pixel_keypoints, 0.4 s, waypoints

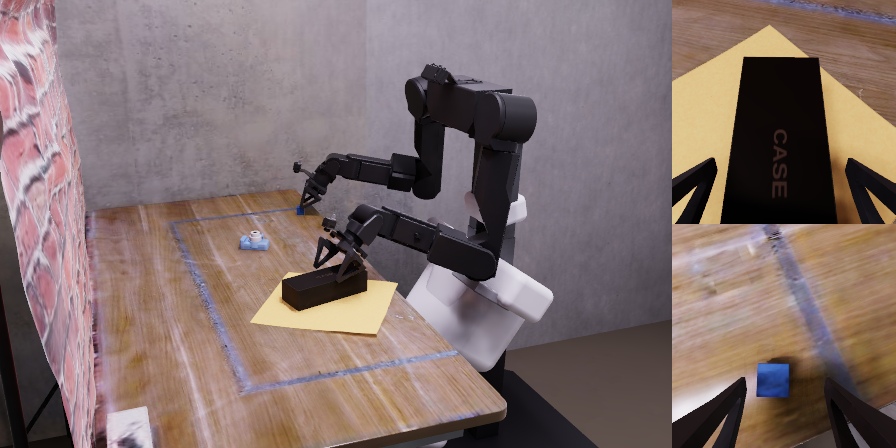R -109 -73 2397, -60 74 31, 3 -36 93, 60. L -19 118 1790, -60 79 -14, -56 -29 78, 99. Camera 791, 0 -94 -34

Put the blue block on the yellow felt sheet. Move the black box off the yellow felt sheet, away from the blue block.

R487435500465482497467469502 L519525499479569500505594499
